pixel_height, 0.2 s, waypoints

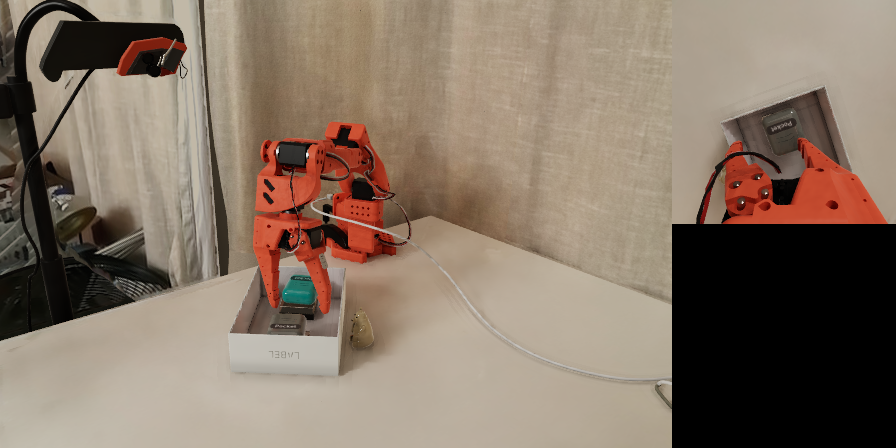R -49 296 542, -9 97 -21, -92 0 39, 50. Camera 364, 0 36 93, 100 0 0

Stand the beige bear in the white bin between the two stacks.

R317289078500540489501
